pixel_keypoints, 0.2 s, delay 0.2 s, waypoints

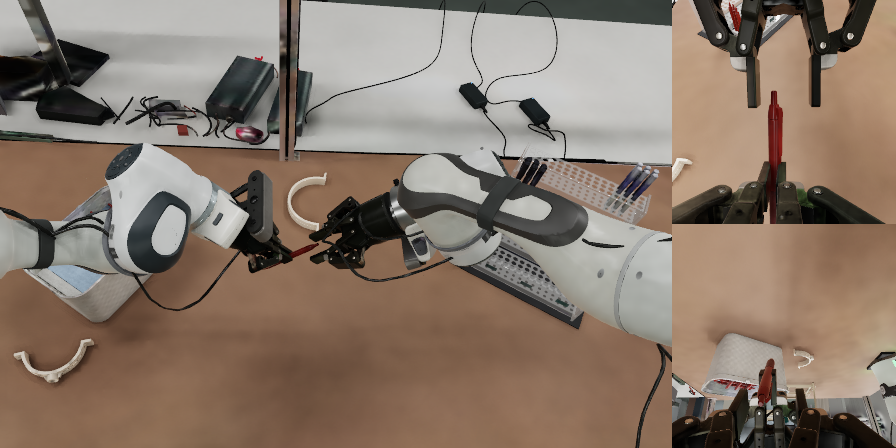R -34 44 935, -81 38 44, 7 82 -57, 44. L -96 59 966, 57 43 70, 7 83 -56, 8. Camera 1097, 9 -57 -82

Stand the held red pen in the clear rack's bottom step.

R533497509477510511478557508 L404506499449553502449540497
